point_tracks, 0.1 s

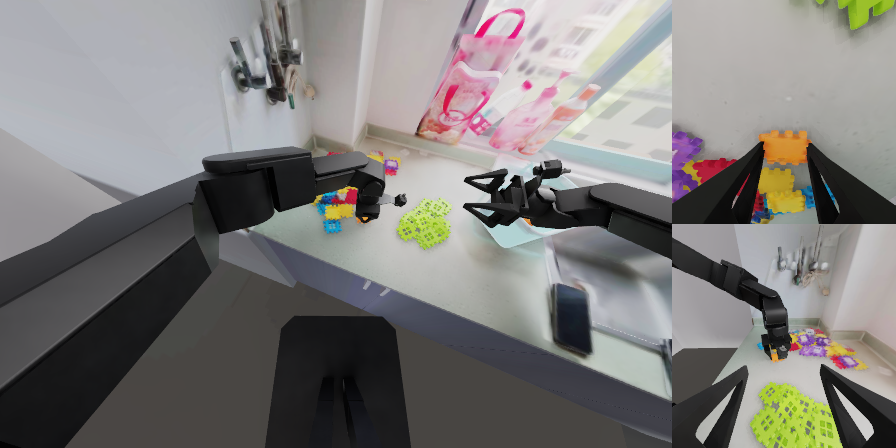R 315 -74 442, -93 -25 26, 35 -80 48, 82. L 95 -31 621, 0 51 86, -12 86 -50, 47. Base. Camera 531, 1 -51 -86
0: (531.1, 204.3, 0.411)
1: (469.7, 209.3, 0.417)
2: (470.1, 177.8, 0.466)
10: (370.5, 190.7, 0.517)
11: (364.4, 223.3, 0.604)
12: (365.2, 206.4, 0.638)
base: (0.000, 0.000, 0.000)

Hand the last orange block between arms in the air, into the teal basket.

0: (531.0, 204.2, 0.411)
1: (469.5, 209.4, 0.417)
2: (470.0, 177.7, 0.466)
10: (370.5, 190.7, 0.517)
11: (364.5, 222.7, 0.605)
12: (365.2, 207.0, 0.637)
base: (0.000, 0.000, -0.001)
